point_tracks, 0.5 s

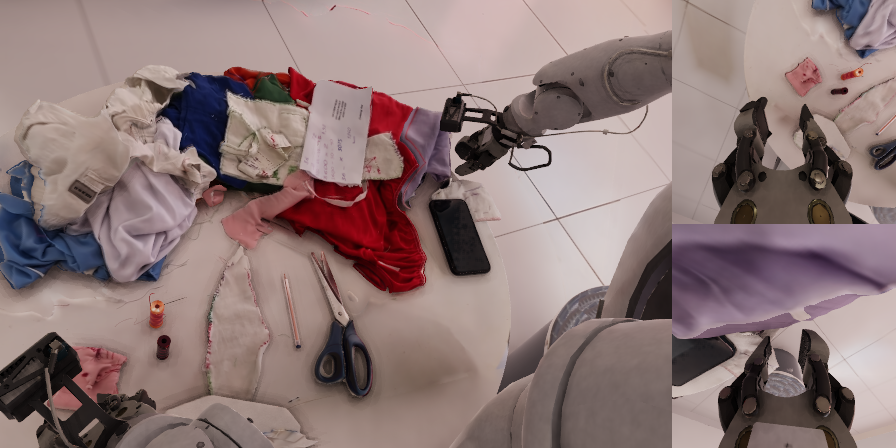R 251 -120 1152, -51 39 77, 29 -76 58, 39. L -257 202 589, -67 6 74, 58 -58 57, 40. Camera 822, 28 -51 -81
0: (506.0, 133.0, 1.059)
1: (459.4, 174.3, 1.134)
2: (464.2, 153.4, 1.169)
10: (132.0, 449.4, 0.500)
11: (108.2, 399.8, 0.606)
12: (59.2, 445.9, 0.572)

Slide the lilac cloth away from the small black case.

0: (503.5, 132.4, 1.061)
1: (457.2, 173.9, 1.136)
2: (461.9, 152.7, 1.171)
10: (132.0, 449.5, 0.500)
11: (109.0, 399.2, 0.607)
12: (58.4, 446.6, 0.572)
